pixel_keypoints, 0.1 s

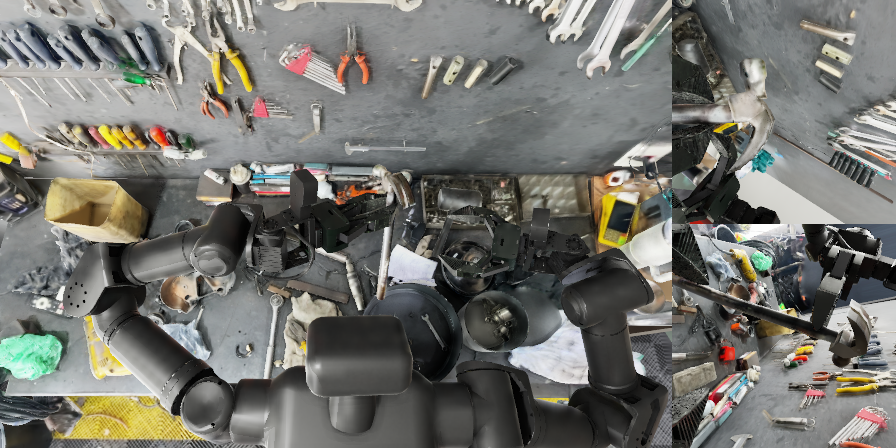R 208 23 883, -92 -16 37, 33 -83 45, 95. L 107 -39 819, 86 -31 41, 52 55 -65, 21. Camera 1273, -1 -34 -94

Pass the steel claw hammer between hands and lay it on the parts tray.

R648524487583547471591480484 L502499500557475509551467492
